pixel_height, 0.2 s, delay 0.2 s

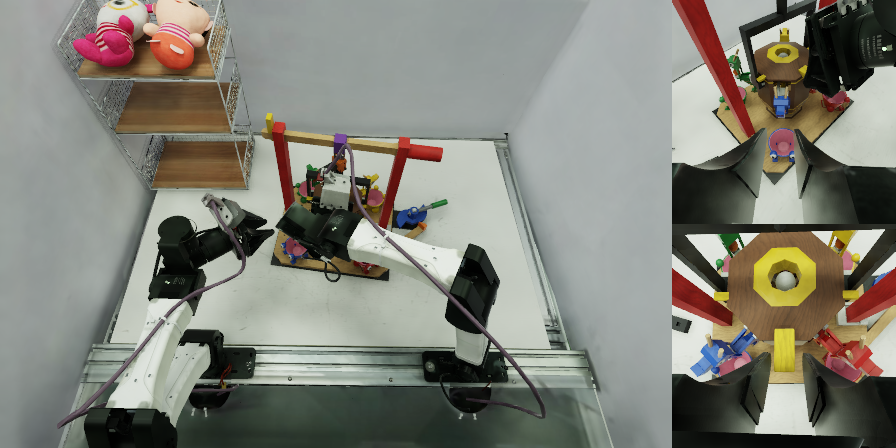R 12 769 456, 13 56 82, 99 0 -16, 32. L -140 717 415, 79 9 60, 60 0 -80, 29. Camera 953, 2 86 51, 100 -3 0

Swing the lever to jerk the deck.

R334227193500501500501 L265227235500500500501
